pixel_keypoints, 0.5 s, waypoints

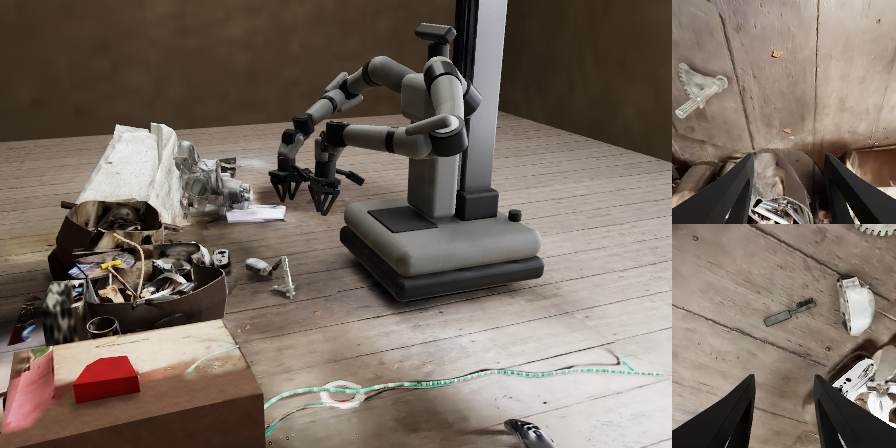R -157 -84 2079, -1 95 31, -68 22 -70, 37. L -38 -39 1766, -8 98 21, 30 22 -93, 45. Camera 875, 0 -94 -34

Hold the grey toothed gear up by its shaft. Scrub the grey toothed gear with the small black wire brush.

R447439523458492514438493527 L478447586469505568466505572
